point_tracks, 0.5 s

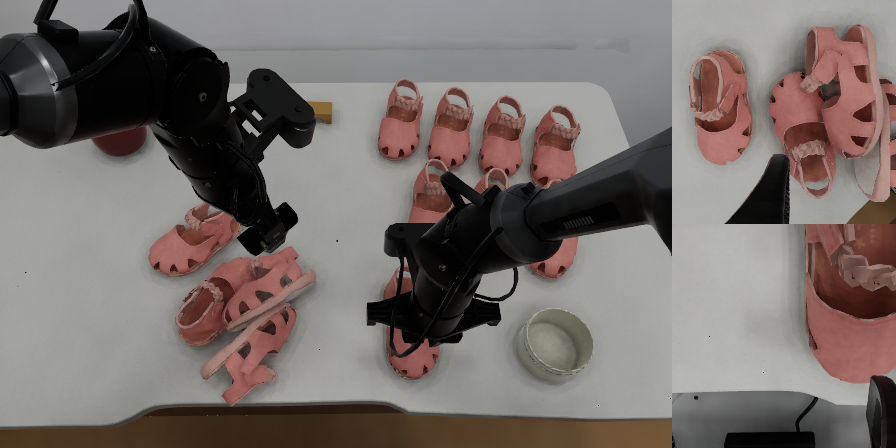R 106 136 644, 0 53 85, 100 0 0, 15. L -94 -17 550, 8 37 93, 65 68 -33, 92. Camera 712, 0 -52 -86
0: (439.9, 294.7, 0.542)
1: (409.1, 335.3, 0.644)
2: (437.6, 335.4, 0.644)
10: (211.5, 150.6, 0.439)
11: (278.9, 245.4, 0.532)
12: (214.5, 172.8, 0.569)

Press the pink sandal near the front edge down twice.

0: (435.7, 294.0, 0.543)
1: (405.6, 333.3, 0.646)
2: (433.3, 333.0, 0.646)
10: (142.8, 125.2, 0.420)
11: (250.7, 206.8, 0.514)
12: (158.0, 171.9, 0.547)
